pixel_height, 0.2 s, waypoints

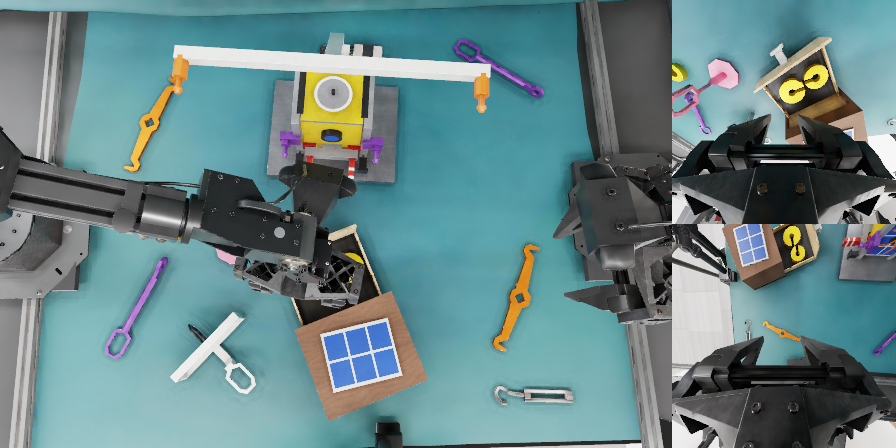R 264 564 69, -40 90 -14, -3 14 99, 63. L -42 686 53, -3 99 -12, 98 0 -20, 45. Camera 778, 0 98 20, 100 0 0

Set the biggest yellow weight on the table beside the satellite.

R570262214500500500500 L317278086501493498501
